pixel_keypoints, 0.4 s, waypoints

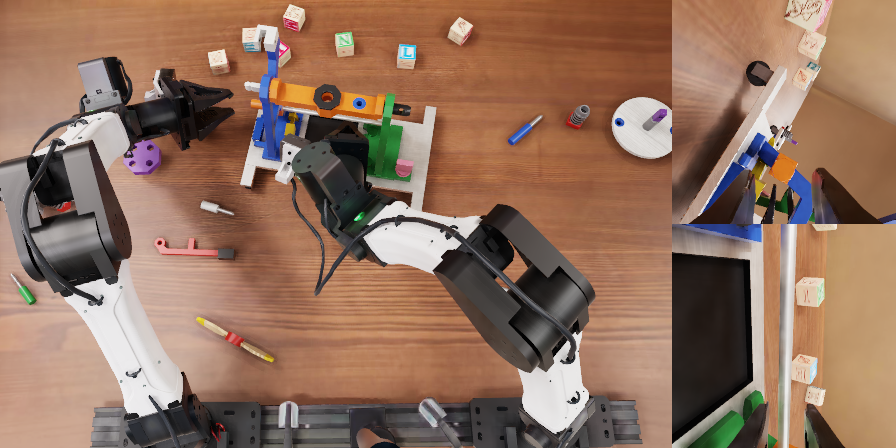R 18 -145 889, 5 -72 69, 5 -69 -73, 18. L -181 -198 920, 85 -32 42, 7 -71 -70, 30. Camera 886, -1 -30 -95

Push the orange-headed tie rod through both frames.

R507448496511383494513357498 L318347499389298497391341501
